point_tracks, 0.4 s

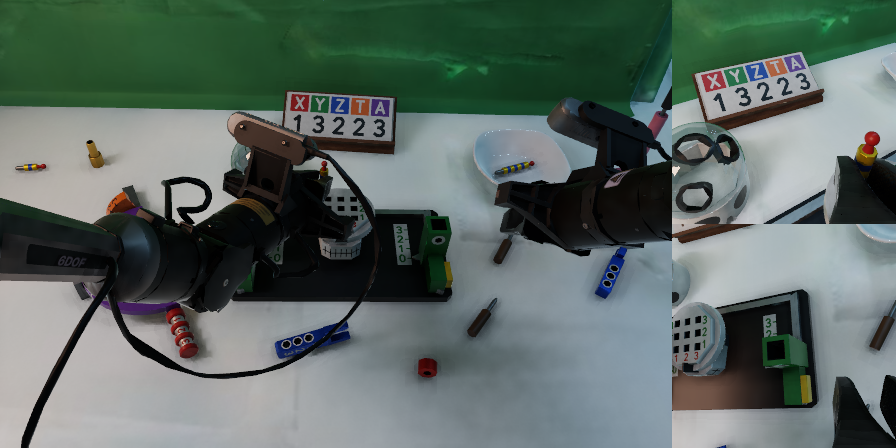R 190 0 566, -29 10 95, 93 28 25, 20. L -18 -46 627, 44 -37 82, 88 37 -30, 8. Camera 537, 3 -67 -75
0: (616.3, 208.2, 0.452)
1: (508.0, 218.0, 0.561)
2: (541.7, 229.2, 0.571)
10: (260.4, 221.8, 0.529)
11: (330.5, 186.9, 0.623)
12: (308.5, 178.1, 0.632)

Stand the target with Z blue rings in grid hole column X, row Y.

0: (616.4, 208.3, 0.452)
1: (507.7, 217.9, 0.561)
2: (542.2, 229.3, 0.571)
10: (263.5, 223.7, 0.530)
11: (330.2, 186.1, 0.625)
12: (314.5, 179.8, 0.631)
